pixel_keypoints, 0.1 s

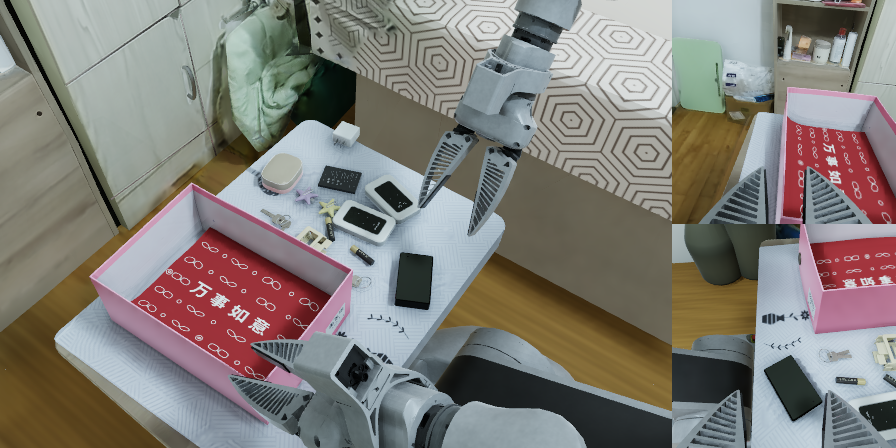R 156 -16 861, -36 87 34, -77 -48 42, 70. L -90 155 680, -71 -7 70, 52 -72 46, 32. Camera 787, 0 -63 -78

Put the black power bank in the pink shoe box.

R630369505629510513573474501 L488750514426680515396743510
